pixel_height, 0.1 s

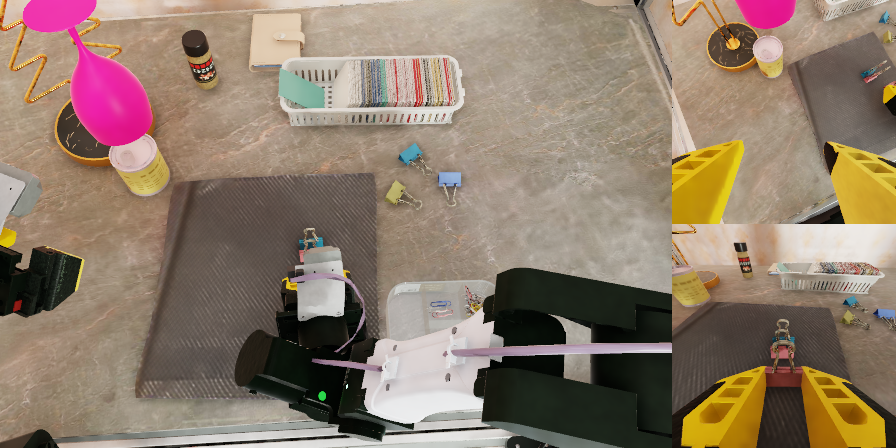R -32 660 255, -12 42 90, 99 0 13, 32. L -328 537 239, 22 82 53, 93 -1 -37, 80. Camera 703, -1 89 45, 100 1 0

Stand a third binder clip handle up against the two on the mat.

R313269031500499501495 L037252166500500500501
